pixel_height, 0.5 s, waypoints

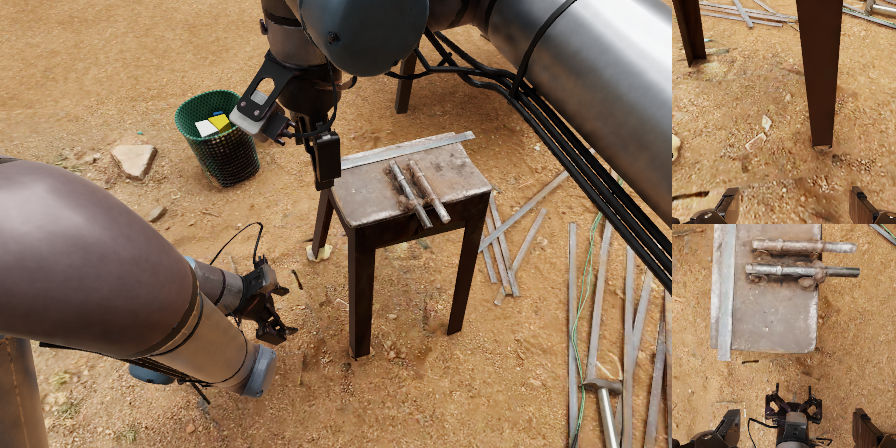R -32 400 388, 0 100 0, 33 0 -94, 88. L -99 804 345, 55 82 15, 25 0 -97, 87. Camera 961, 0 81 58, 100 0 0

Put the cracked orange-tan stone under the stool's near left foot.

done
